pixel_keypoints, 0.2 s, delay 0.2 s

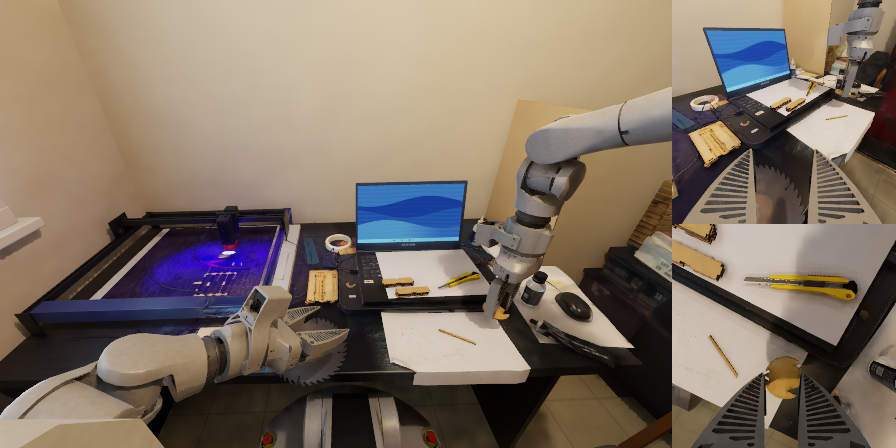R 391 204 656, 2 87 48, 87 -25 42, 44. L -16 205 562, 63 9 77, 71 33 -62, 74. Base. Camera 571, -2 -87 -49

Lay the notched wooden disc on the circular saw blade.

R652552494632619496646605496 L477663523536666517501626521 B500500500
